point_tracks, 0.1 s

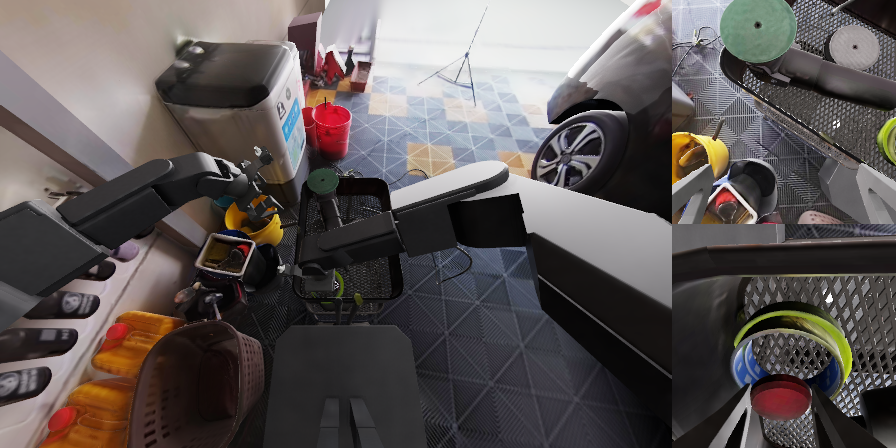R -30 164 594, 11 58 80, 3 -81 58, 41. L -171 -72 553, 48 13 87, 54 73 -42, 99. Base. Camera 656, -1 -50 -87
0: (317.5, 264.4, 0.498)
1: (324.6, 293.9, 0.577)
2: (326.0, 272.7, 0.612)
10: (227.6, 182.2, 0.449)
11: (280.2, 212.5, 0.529)
12: (261.0, 181.4, 0.578)
base: (0.000, 0.000, 0.000)

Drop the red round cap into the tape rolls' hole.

0: (317.8, 264.3, 0.502)
1: (325.2, 291.9, 0.584)
2: (326.2, 272.3, 0.616)
10: (227.6, 182.2, 0.449)
11: (280.3, 212.6, 0.528)
12: (261.1, 181.4, 0.578)
